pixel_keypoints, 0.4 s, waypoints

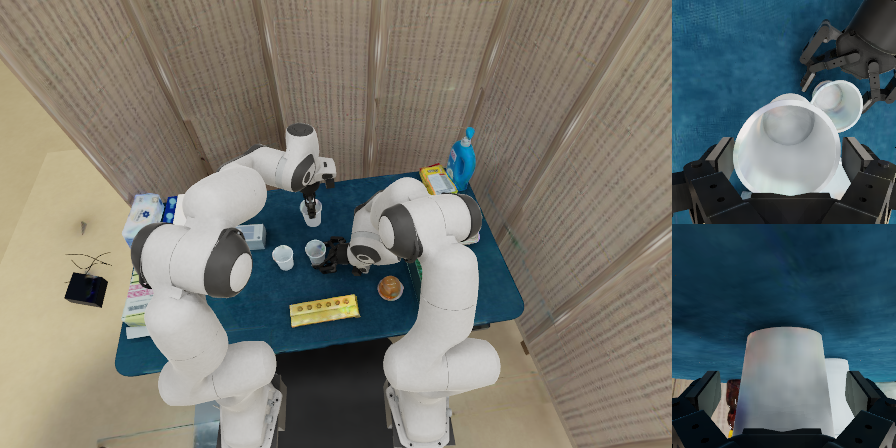R -66 116 1344, -82 10 57, -28 80 -54, 85. L -84 -59 1215, 3 57 82, 15 81 -57, 72. Camera 1209, -3 -56 -83

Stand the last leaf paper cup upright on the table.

R527543465503526470494567464 L481444500485493504482466496
